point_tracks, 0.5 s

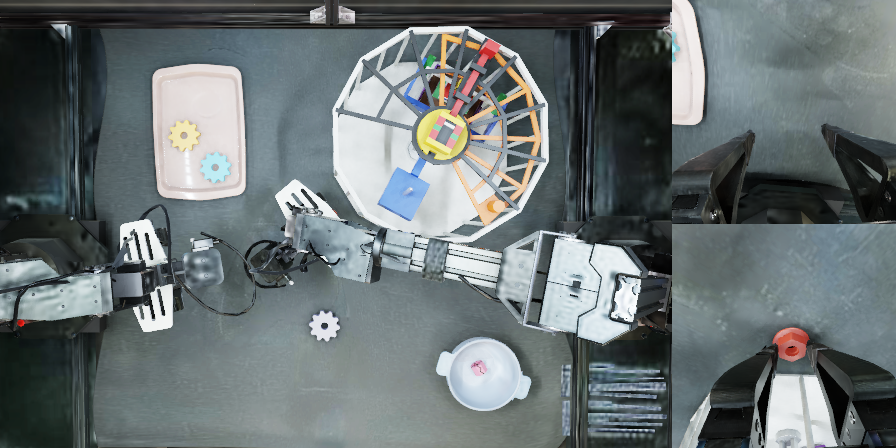R -15 -9 877, 7 -7 100, -63 -78 -2, 23. L -256 65 811, 10 -5 99, 19 98 3, 60. Camera 897, 1 3 -100
0: (320.1, 223.7, 0.758)
1: (335.1, 228.5, 0.878)
2: (319.0, 208.5, 0.877)
10: (133.6, 277.9, 0.692)
11: (176.0, 291.5, 0.812)
12: (165.4, 240.8, 0.810)

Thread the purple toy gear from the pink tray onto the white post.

0: (320.2, 223.6, 0.758)
1: (342.0, 236.8, 0.878)
2: (312.1, 199.8, 0.877)
10: (133.5, 278.5, 0.693)
11: (175.6, 292.2, 0.813)
12: (165.1, 241.4, 0.811)
